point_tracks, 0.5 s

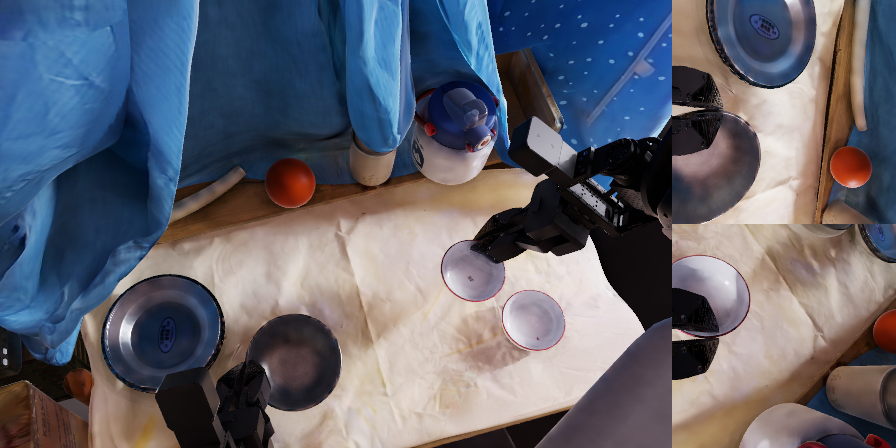R 195 29 853, -51 29 81, 34 -80 50, 5. L -113 186 800, 0 -39 92, 97 -23 -10, 3. Camera 880, 0 -39 -92
0: (547.5, 219.4, 0.756)
1: (476.6, 252.9, 0.847)
2: (480.6, 238.1, 0.859)
10: (233.6, 434.1, 0.690)
11: (256.2, 366.7, 0.799)
12: (239.4, 370.4, 0.801)

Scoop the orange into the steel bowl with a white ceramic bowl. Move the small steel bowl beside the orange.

0: (542.3, 216.1, 0.746)
1: (472.3, 246.1, 0.841)
2: (475.7, 233.8, 0.850)
10: (235.3, 422.6, 0.696)
11: (256.7, 357.5, 0.805)
12: (241.9, 360.8, 0.807)
